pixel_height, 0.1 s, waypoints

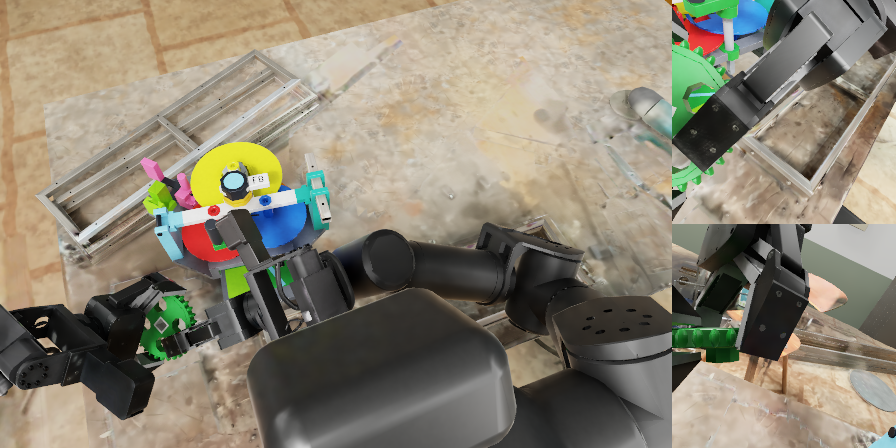R -209 652 208, -87 45 -19, 29 78 55, 21. L -224 658 239, 51 75 42, -33 62 -71, 100. Camera 877, 0 86 52, 100 0 0

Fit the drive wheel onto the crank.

R175344223501499499499 L174322219500500500459
